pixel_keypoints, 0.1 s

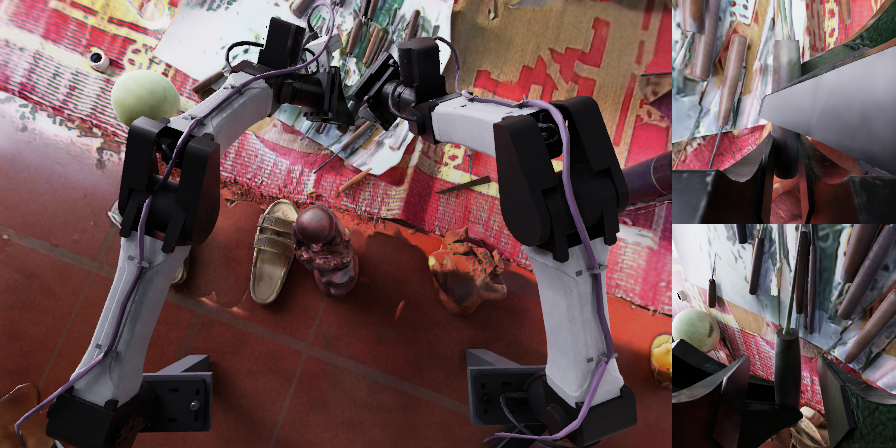R 44 -254 754, -47 -44 76, 62 45 64, 56. L 22 -217 750, 76 -5 64, 64 22 -74, 18. Camera 835, 1 -15 -99

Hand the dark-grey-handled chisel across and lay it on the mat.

R551334500507296499530337504 L463330500513344509508344492
